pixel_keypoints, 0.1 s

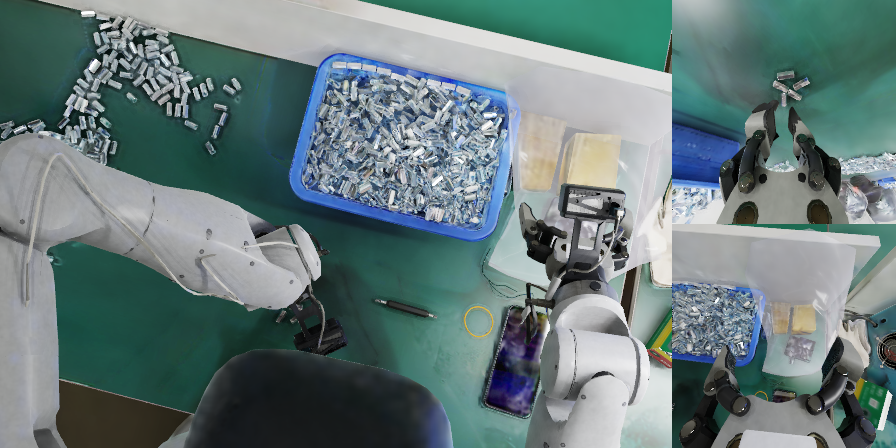R 303 -19 1074, 10 -72 69, 99 11 -2, 121. L -76 94 1239, 0 18 98, -90 43 -7, 12. Camera 1266, 0 -18 -98

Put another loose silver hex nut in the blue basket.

L444585506441603506458591505
